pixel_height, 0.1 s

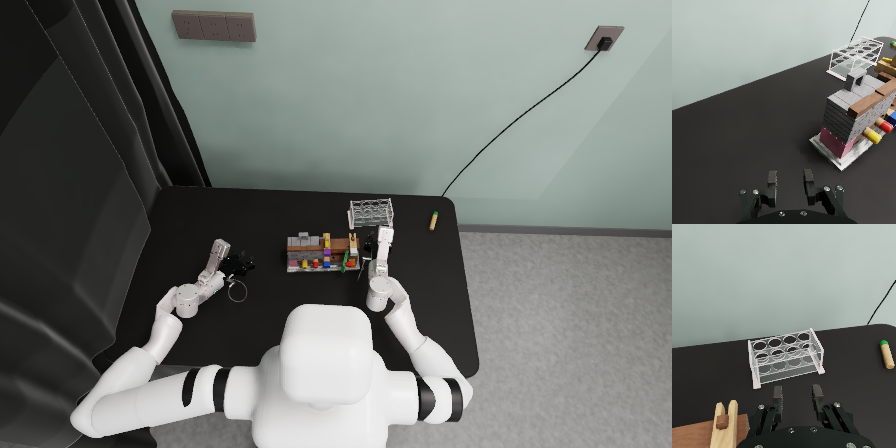R 169 1125 662, 9 32 94, 99 4 -11, 31. L -266 1168 601, 48 42 77, 85 0 -53, 28. Camera 1309, 2 85 53, 100 -3 0

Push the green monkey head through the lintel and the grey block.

R387234175494504501501 L246258141500500500501
